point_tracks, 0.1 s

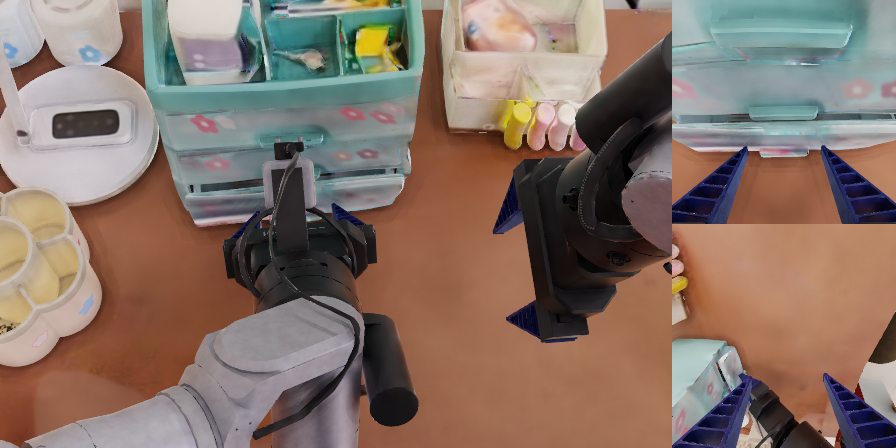R 147 41 774, -19 29 94, 10 96 -27, 74. L -39 -10 915, -9 -49 87, 99 -10 4, 74. Camera 859, 0 -44 -90
0: (572.2, 232.7, 0.661)
1: (502.3, 218.7, 0.787)
2: (519.6, 327.6, 0.761)
10: (303.6, 279.2, 0.811)
11: (343.5, 208.9, 0.917)
12: (249.2, 218.7, 0.913)

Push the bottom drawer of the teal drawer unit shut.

0: (572.3, 232.6, 0.661)
1: (502.3, 218.1, 0.787)
2: (519.5, 328.2, 0.761)
10: (302.3, 265.4, 0.815)
11: (341.9, 196.6, 0.921)
12: (247.6, 206.8, 0.917)
